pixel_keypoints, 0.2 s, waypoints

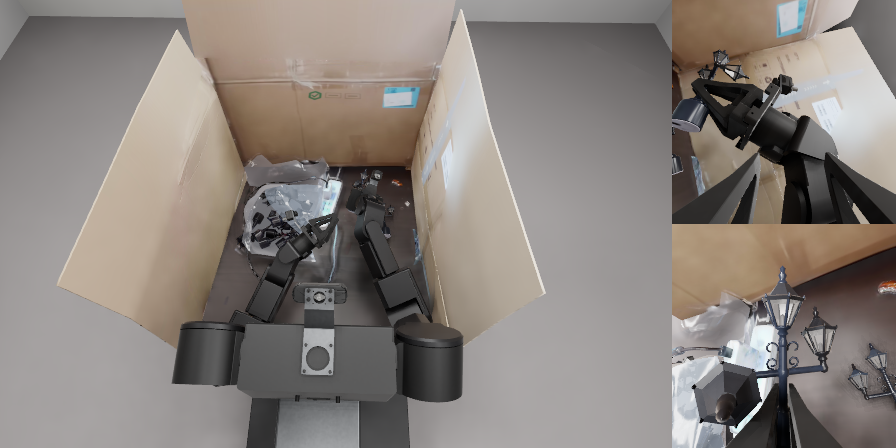R 71 -93 1276, -17 -35 92, 91 30 28, 7. L -7 -15 1150, 76 -64 5, -8 -17 -98, 50. Camera 1207, -1 -49 -87

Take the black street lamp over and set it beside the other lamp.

R528470524521456527527458523 L464533502495489499497496506
